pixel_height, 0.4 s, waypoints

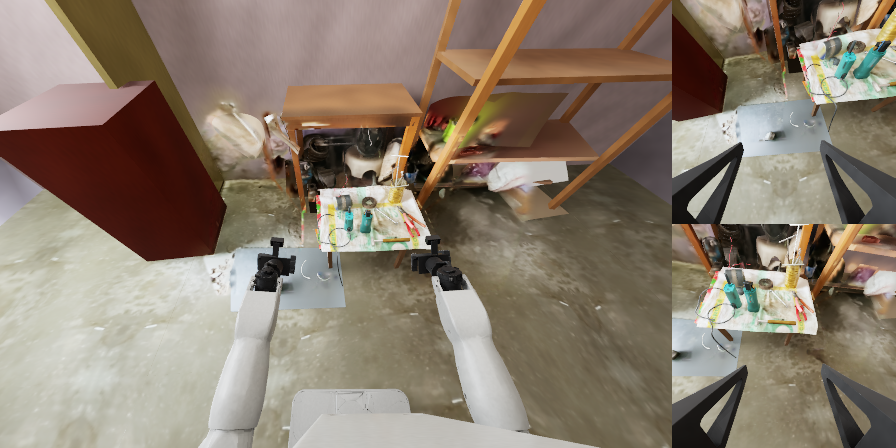R 347 726 431, 5 62 78, 99 -13 3, 89. L -224 739 428, -7 64 77, 99 14 -3, 89. Base. Camera 1092, 0 78 63, 100 0 0

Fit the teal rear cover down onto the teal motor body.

L280258353500500500499 B520497500
